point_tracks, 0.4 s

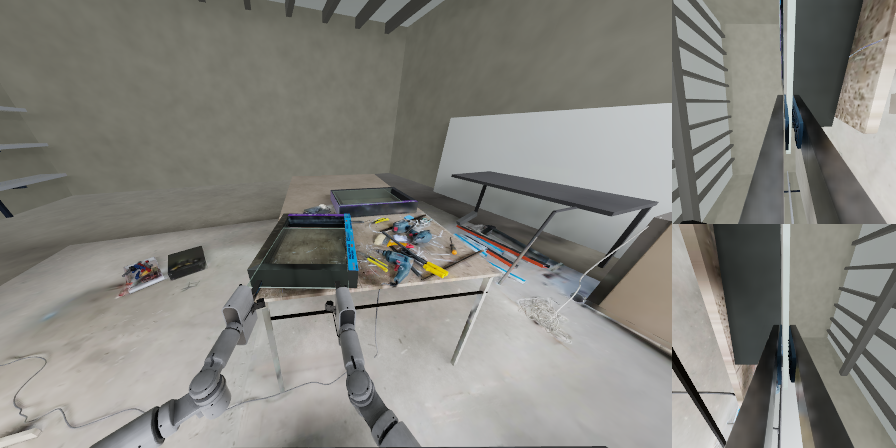R 7 233 712, -14 -42 90, 0 -90 -43, 4. L -294 230 715, 1 -41 91, 0 91 41, 4. Base. Camera 634, 0 -90 -44
0: (343.4, 312.0, 0.605)
1: (337.7, 287.8, 0.718)
2: (337.8, 282.9, 0.707)
10: (244.2, 310.6, 0.606)
11: (259.2, 286.9, 0.720)
12: (258.2, 282.0, 0.710)
base: (0.000, 0.000, 0.000)

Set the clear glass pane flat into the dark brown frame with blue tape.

0: (342.5, 305.2, 0.621)
1: (337.0, 283.0, 0.734)
2: (337.0, 278.9, 0.726)
10: (245.8, 304.2, 0.621)
11: (260.1, 282.3, 0.736)
12: (259.3, 278.1, 0.728)
